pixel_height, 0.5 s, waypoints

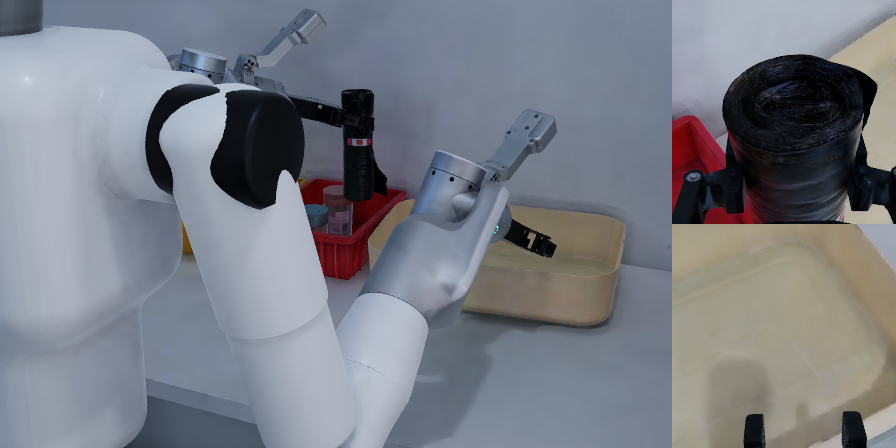R 250 459 1113, 53 49 69, 76 10 -65, 36. L 26 346 1319, 82 31 48, 51 -1 -86, 40. Camera 588, 0 36 93, 100 0 0

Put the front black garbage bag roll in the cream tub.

R577245132481523515499 L424133232500523501460
